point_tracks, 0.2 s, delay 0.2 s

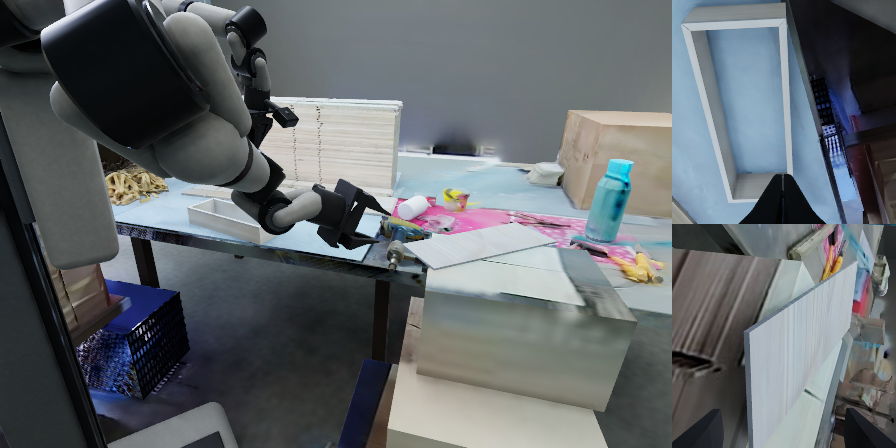R 73 3 662, 82 25 51, 39 -90 -17, 48. L -192 -183 903, -15 87 46, -56 31 -77, 0. Camera 440, 0 -92 -39
0: (319.9, 206.5, 0.601)
1: (370.4, 243.4, 0.668)
2: (386.5, 207.9, 0.657)
10: (257.2, 93.9, 0.847)
11: (251.2, 147.0, 0.895)
12: (257.5, 145.7, 0.910)

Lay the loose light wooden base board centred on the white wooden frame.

0: (320.1, 211.5, 0.605)
1: (372.5, 243.7, 0.673)
2: (386.4, 209.5, 0.659)
10: (258.9, 92.6, 0.845)
11: (252.9, 145.9, 0.893)
12: (259.0, 144.6, 0.909)
